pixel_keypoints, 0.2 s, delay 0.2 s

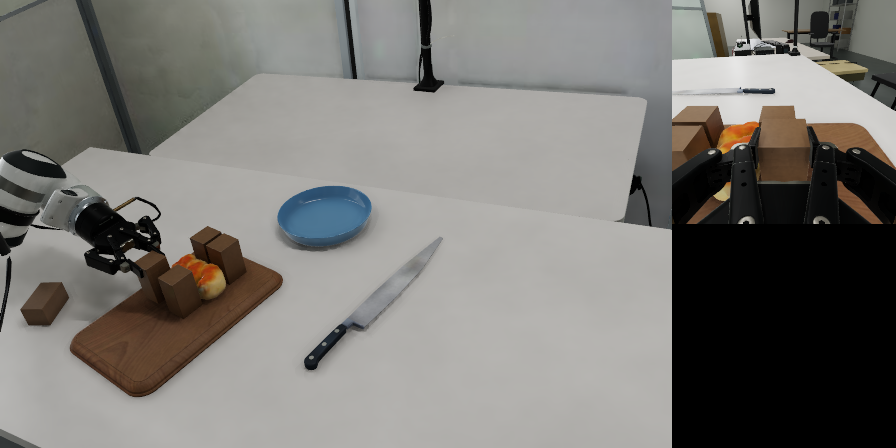R -326 70 1110, 78 47 -42, -63 51 -59, 46. Camera 738, -12 -82 -56

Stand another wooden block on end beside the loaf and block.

R276514498325557489313569510
